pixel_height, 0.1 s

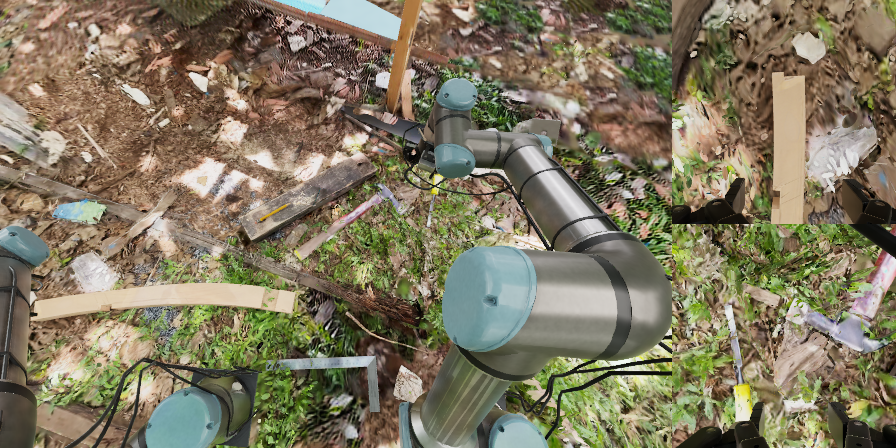R 249 859 486, 0 100 0, -91 0 42, 56. L -700 794 117, 0 100 0, -15 0 99, 81. Camera 975, 0 94 35, 100 0 0

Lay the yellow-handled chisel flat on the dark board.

R446159117500485500501 L035296181500500500499
